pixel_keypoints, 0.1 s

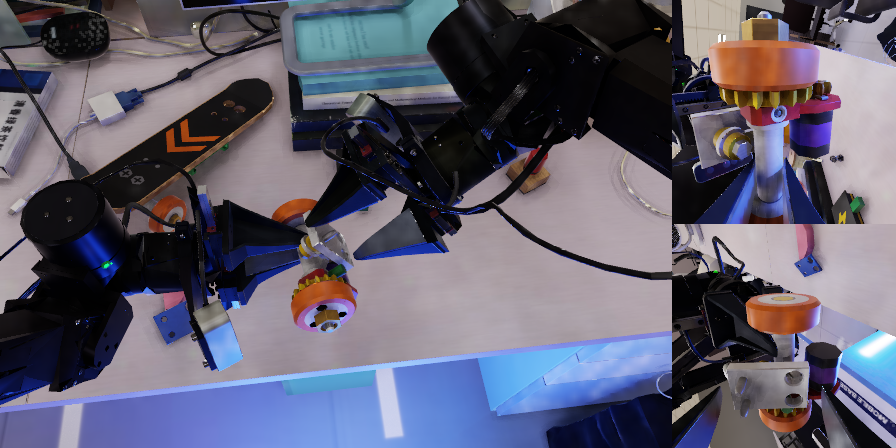R 6 10 446, -78 55 31, 57 41 71, 68. L -35 21 479, 99 -10 7, 2 65 76, 18. Camera 605, 0 -49 -87

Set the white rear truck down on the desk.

R621401504473491507527548499 L332553500463543486462524515
